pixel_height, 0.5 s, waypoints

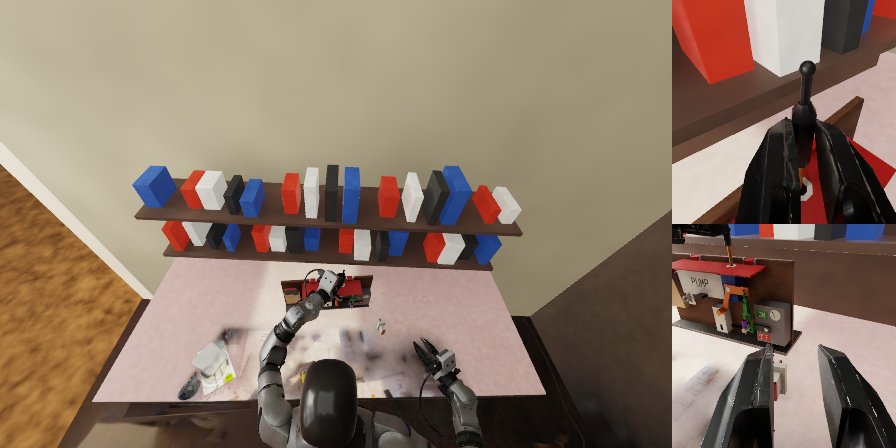R 292 838 292, -49 4 87, 87 1 49, 24. L 47 784 498, 61 15 78, 79 3 -62, 12. Camera 1021, 2 72 70, 100 -3 0

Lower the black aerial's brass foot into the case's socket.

R420343183500500500501 L343279222500501501488
